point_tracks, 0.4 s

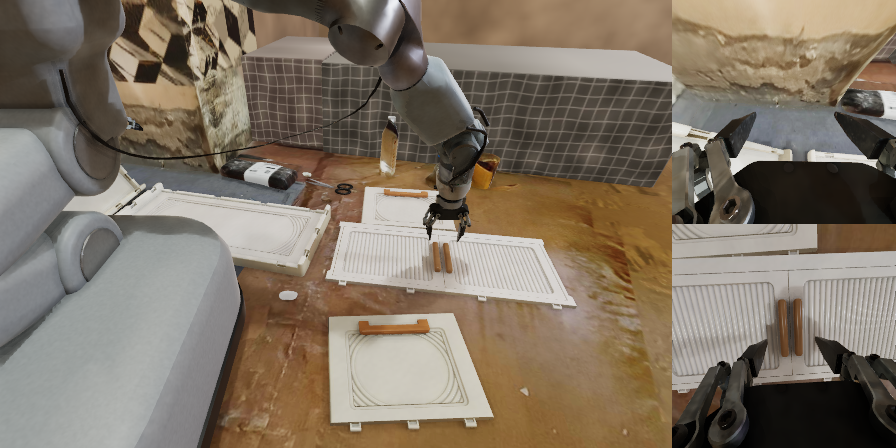R 287 39 943, 9 72 68, 99 3 -16, 70. L -696 -321 1188, 12 0 99, 99 11 -12, 101. Camera 666, 0 -81 -58
0: (449.5, 204.4, 0.861)
1: (426.4, 238.1, 0.950)
2: (461.3, 239.3, 0.936)
10: (101.3, 118.0, 1.069)
11: (145.7, 130.0, 1.181)
12: (112.5, 127.2, 1.196)

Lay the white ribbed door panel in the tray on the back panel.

0: (448.0, 215.6, 0.883)
1: (425.7, 247.2, 0.973)
2: (459.7, 248.7, 0.958)
